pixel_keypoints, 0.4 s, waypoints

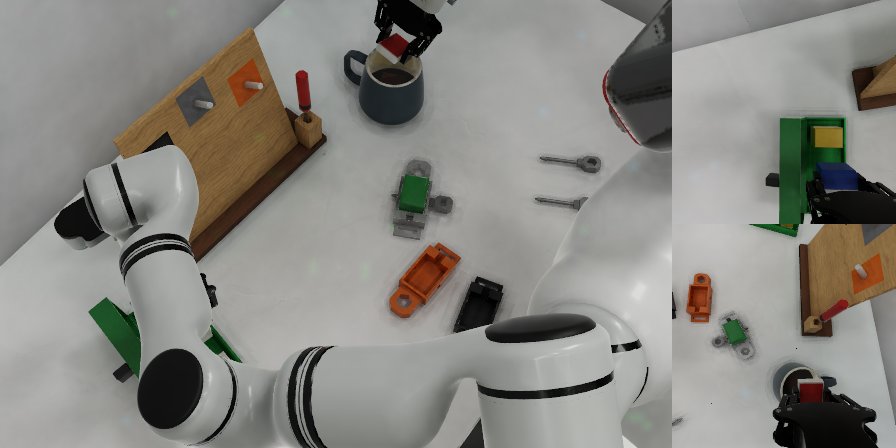R 79 -236 1228, -24 50 83, -75 -64 17, 34. L -175 118 1084, 1 51 86, 77 -55 32, 48. Camera 1079, 0 -50 -87

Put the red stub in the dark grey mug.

R587148509571257508546228507 L356590491386623495346663501
